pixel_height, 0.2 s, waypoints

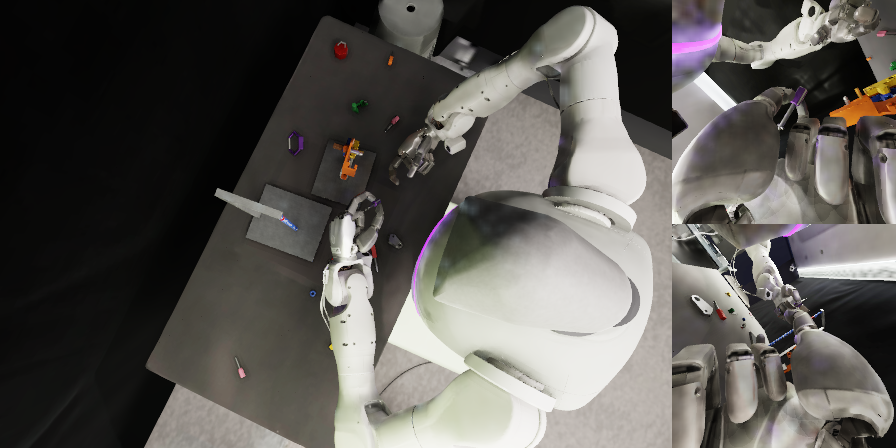R 189 967 216, -25 -26 -93, 39 -91 15, 49, tips -58 -57 202, -55 -115 202, -29 -70 100, -9 -76 95, 8 -85 85. L 98 869 135, 72 11 69, -69 4 72, 10, tips -41 88 189, -41 105 190, -23 78 97, -4 79 90, 17 85 83. Camera 1089, 0 100 9, 100 0 0

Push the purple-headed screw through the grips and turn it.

R404181127494503501502t500500500i500500500 L377202220500500500490t500500500i500500500m500500500
